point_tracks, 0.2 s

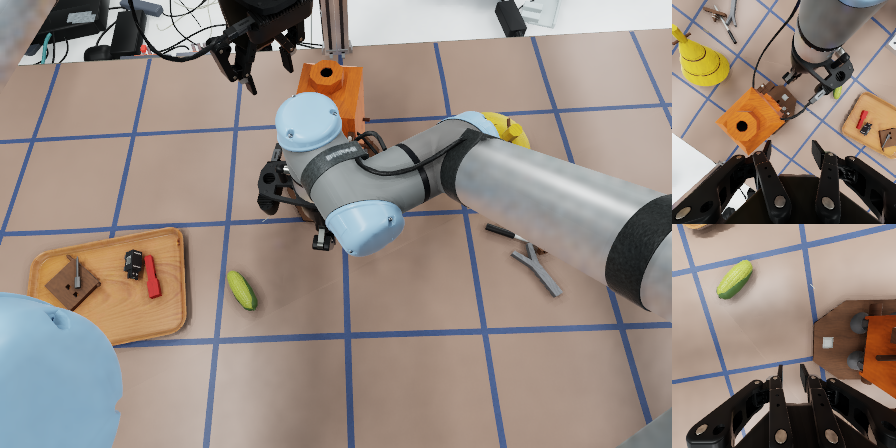R -10 15 775, 7 43 90, 15 -90 42, 30. L -100 -222 653, 7 47 88, -79 57 -24, 65. Camera 798, -5 -42 -91
0: (324.6, 200.3, 0.667)
1: (328.5, 245.0, 0.765)
2: (332.7, 220.0, 0.785)
10: (250.5, 4.8, 0.548)
11: (246.7, 91.3, 0.643)
12: (292.8, 64.0, 0.663)

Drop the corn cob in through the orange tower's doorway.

0: (324.6, 200.3, 0.667)
1: (328.5, 244.9, 0.765)
2: (332.6, 220.1, 0.785)
10: (236.2, 17.6, 0.553)
11: (235.0, 102.3, 0.647)
12: (281.0, 74.8, 0.668)
